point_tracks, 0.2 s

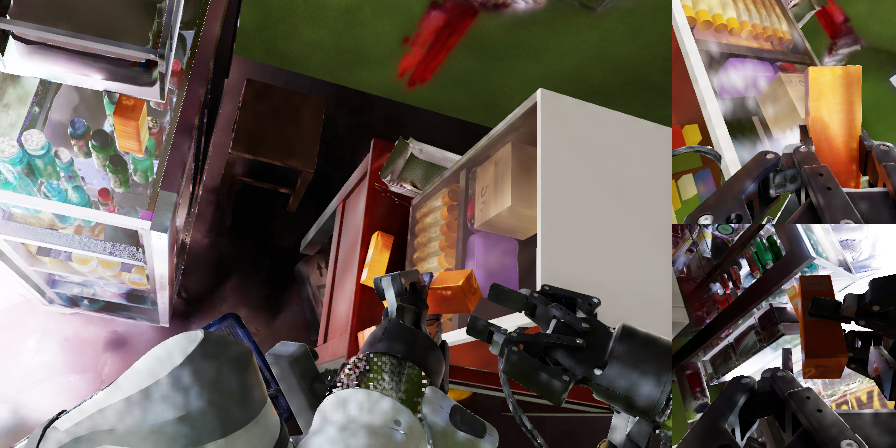R 153 87 559, -84 -32 44, -54 43 -72, 58. L 100 77 593, 34 -38 86, -38 -89 -25, 32. Camera 1751, 27 -31 -91
0: (612.0, 360.8, 0.506)
1: (499.6, 290.1, 0.587)
2: (473.0, 331.5, 0.531)
10: (402.3, 361.4, 0.490)
11: (420.3, 274.3, 0.587)
12: (436.4, 315.7, 0.599)

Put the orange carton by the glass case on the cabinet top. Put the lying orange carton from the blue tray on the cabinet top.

0: (634.5, 368.5, 0.498)
1: (517.2, 296.7, 0.580)
2: (492.4, 338.8, 0.524)
10: (393.8, 358.0, 0.492)
11: (417.4, 283.1, 0.593)
12: (424.1, 299.0, 0.598)
